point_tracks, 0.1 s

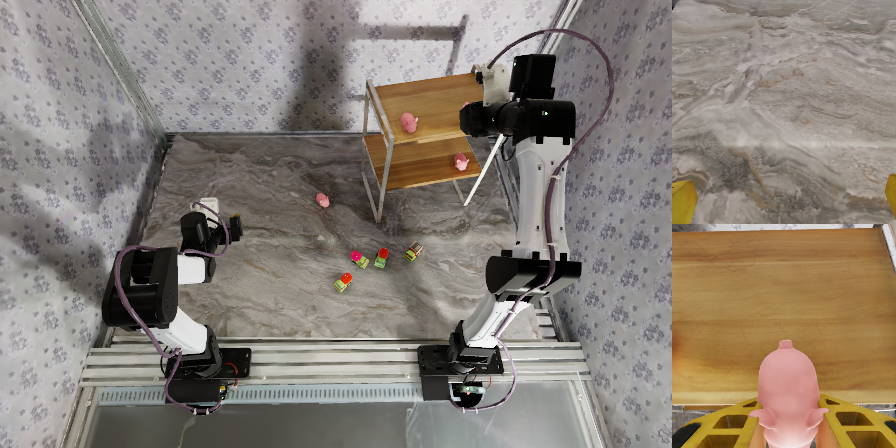R 293 -229 792, -16 -29 94, 98 -18 12, 22. L -335 -14 1041, -6 -51 86, 100 -5 4, 93. Camera 959, 0 -51 -86
0: (505.8, 118.6, 0.679)
1: (463.4, 118.7, 0.790)
2: (481.4, 115.9, 0.795)
10: (207.0, 242.3, 0.938)
11: (237.4, 218.0, 1.043)
12: (197.0, 219.9, 1.039)

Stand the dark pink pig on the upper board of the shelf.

0: (495.4, 110.5, 0.704)
1: (456.9, 110.3, 0.815)
2: (472.8, 107.9, 0.819)
10: (207.0, 242.2, 0.938)
11: (237.4, 217.9, 1.043)
12: (196.9, 219.8, 1.038)
